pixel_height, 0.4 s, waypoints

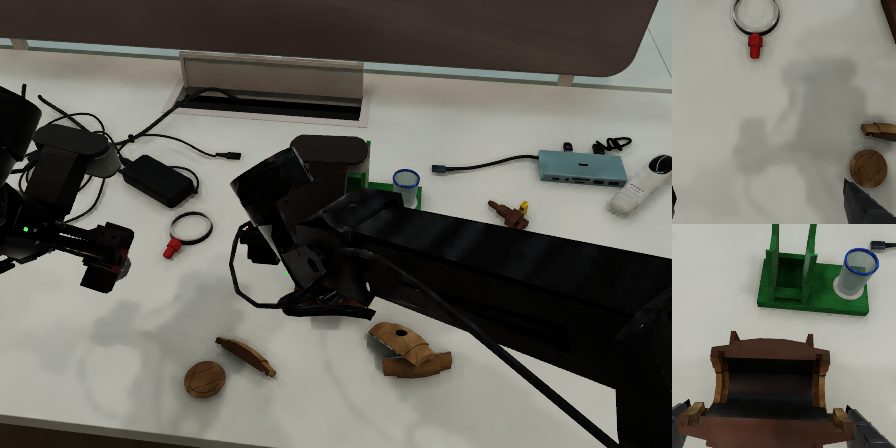R -6 492 449, 6 66 75, 100 0 -8, 80. L -255 460 388, 17 88 44, 94 -1 -35, 87. Camera 611, 0 73 69, 100 0 0

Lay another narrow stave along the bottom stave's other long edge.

R328244100499499500488 L085256151500500500501
